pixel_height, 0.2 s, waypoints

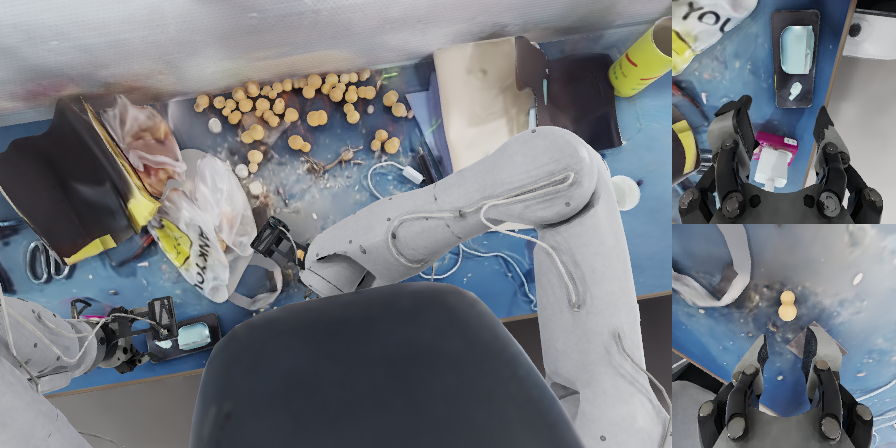R -48 944 100, -22 97 13, 55 1 84, 37. L -342 892 -43, 24 97 6, 25 0 -97, 60. Camera 1009, 0 98 18, 100 0 0

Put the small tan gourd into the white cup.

R312260059500500500499 L142336122501499498501
